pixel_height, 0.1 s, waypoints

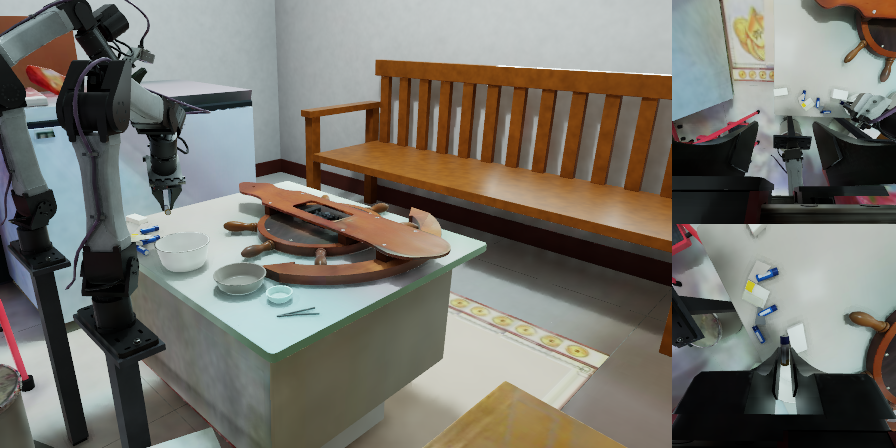R -409 397 1196, -24 84 50, 92 3 39, 14. L -551 194 1369, 34 87 36, 72 1 -69, 87. Camera 513, 0 35 94, 100 0 0

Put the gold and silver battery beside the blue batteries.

R158208107503500497486 L123108319
